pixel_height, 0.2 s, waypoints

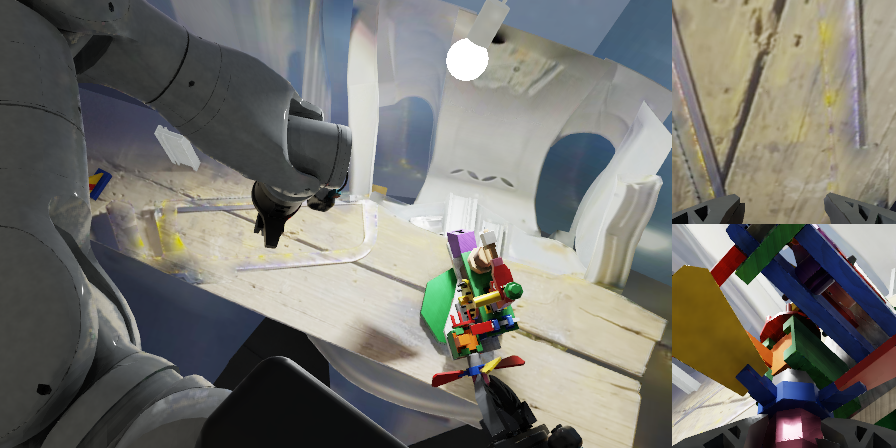R 219 874 56, -39 18 90, 70 70 16, 22. L -115 849 312, -30 95 2, -7 0 -100, 31. Camera 972, 0 94 33, 100 0 0

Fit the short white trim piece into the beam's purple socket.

R485385098500500500478 L238189120505510517506
